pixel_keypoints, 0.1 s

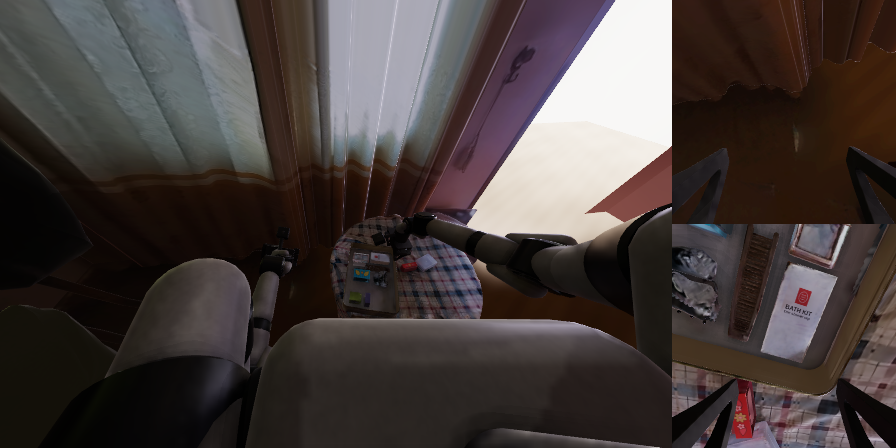R 239 115 791, -9 70 71, -16 -71 68, 73. L -223 117 784, -14 -3 99, 97 18 14, 89. Base. Camera 722, 0 -70 -72

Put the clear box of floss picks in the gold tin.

R572513496568557491557528501 L442550500461545501432538499 B500500500
